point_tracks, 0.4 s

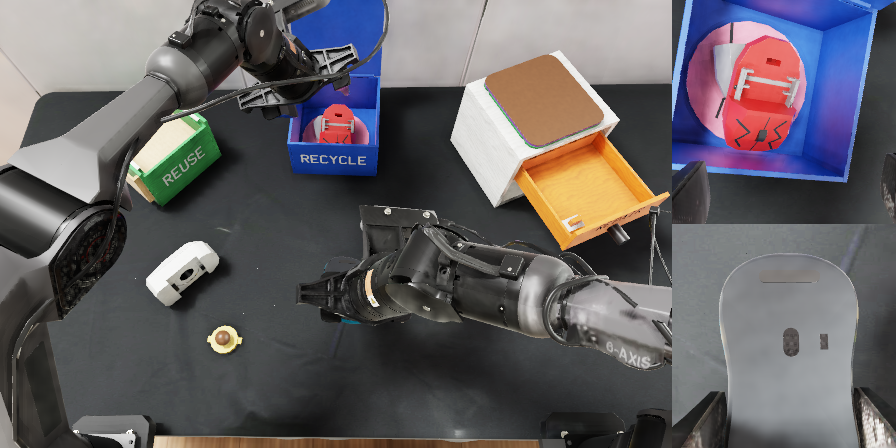R 20 97 612, -26 27 93, 96 6 26, 54. L -26 -179 695, 33 7 94, 90 -32 -29, 75. Camera 718, -3 -44 -90
0: (386.5, 288.1, 0.501)
1: (322.8, 301.7, 0.602)
2: (380.1, 302.7, 0.622)
10: (280.1, 65.0, 0.582)
11: (347.8, 83.1, 0.681)
12: (287.7, 109.6, 0.709)

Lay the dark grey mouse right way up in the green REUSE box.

0: (406.2, 229.3, 0.486)
1: (327.1, 245.0, 0.579)
2: (373.0, 263.8, 0.599)
10: (241.0, 62.9, 0.553)
11: (330.0, 71.5, 0.634)
12: (280.5, 120.4, 0.672)
